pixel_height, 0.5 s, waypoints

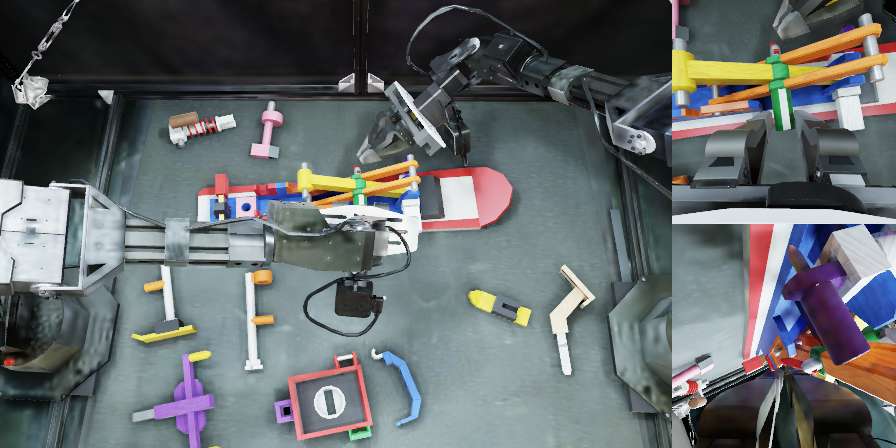R 16 771 396, -72 50 -48, 26 -45 -86, 0. L 7 760 297, 2 87 49, 100 1 -6, 19. Camera 849, -4 94 35, 100 4 0

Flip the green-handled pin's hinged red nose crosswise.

R360162076500500500500 L361212089500500500488
